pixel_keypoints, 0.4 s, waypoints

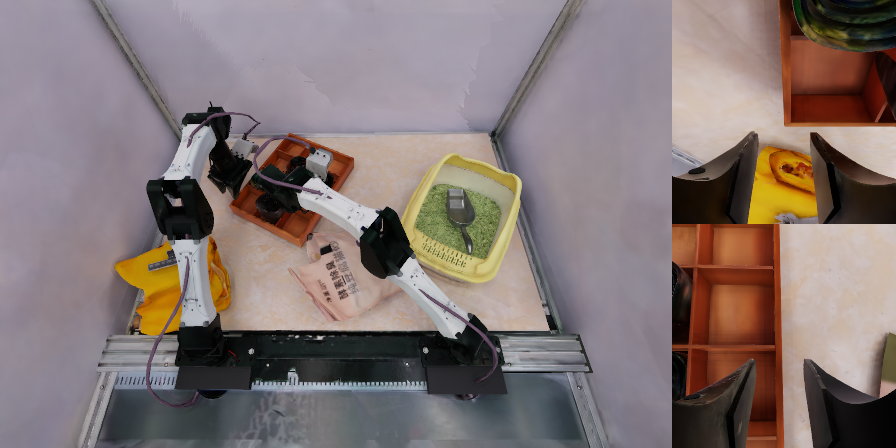R -38 -97 949, 45 -38 81, 87 40 -29, 39. L -324 -103 975, 7 45 89, 87 41 -28, 39. Camera 874, -4 -50 -87

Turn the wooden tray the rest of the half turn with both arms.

R466473514476447513496460514 L381418514403456516391447512
